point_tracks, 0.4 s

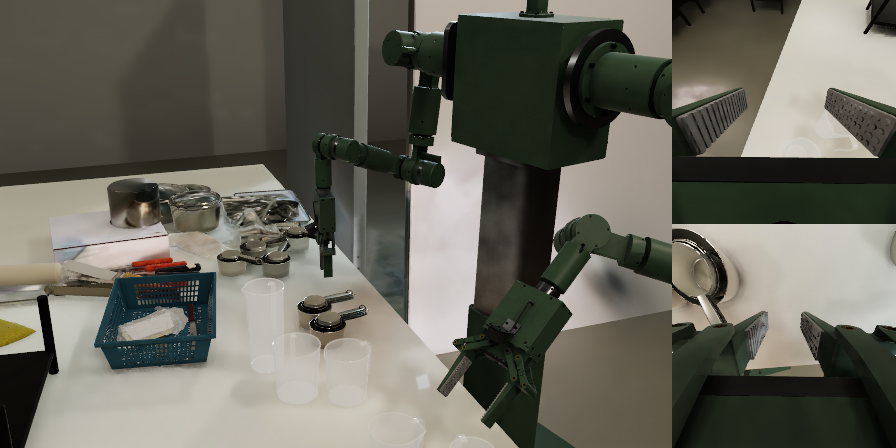R -26 120 1905, 2 94 35, -20 -34 92, 41. L 189 277 1058, -62 77 -14, -54 -28 80, 85. Base. Camera 862, 0 -94 -34
0: (325.0, 226.8, 1.863)
1: (328.5, 273.0, 1.877)
2: (324.1, 264.0, 1.933)
10: (508.7, 345.3, 1.075)
11: (439.1, 392.8, 1.100)
12: (486.9, 427.1, 1.016)
base: (0.000, 0.000, 0.000)

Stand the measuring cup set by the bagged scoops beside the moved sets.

0: (314.7, 212.8, 2.005)
1: (315.8, 256.0, 2.018)
2: (318.9, 247.5, 2.076)
10: (508.7, 345.4, 1.075)
11: (439.1, 392.9, 1.100)
12: (486.9, 427.2, 1.016)
